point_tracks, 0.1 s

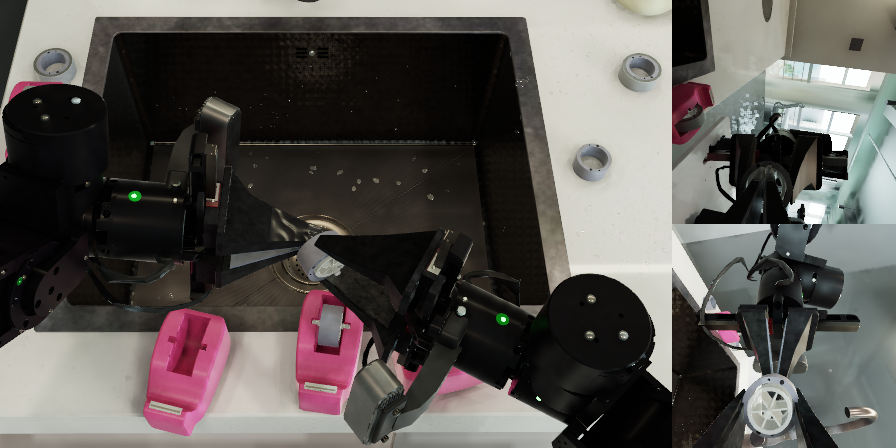R 0 26 582, -88 -43 19, 11 -58 -80, 34. L -21 10 590, 99 9 10, 14 -59 -80, 3. Camera 686, 1 -51 -86
0: (489.9, 336.4, 0.559)
1: (332.5, 279.9, 0.604)
2: (340.9, 238.5, 0.560)
10: (139.2, 222.7, 0.578)
11: (308.3, 228.7, 0.580)
12: (304.9, 247.0, 0.599)

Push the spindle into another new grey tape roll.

0: (489.6, 336.8, 0.559)
1: (332.8, 276.7, 0.600)
2: (339.6, 242.8, 0.564)
10: (130.3, 209.4, 0.584)
11: (297.6, 216.7, 0.588)
12: (294.9, 232.7, 0.604)
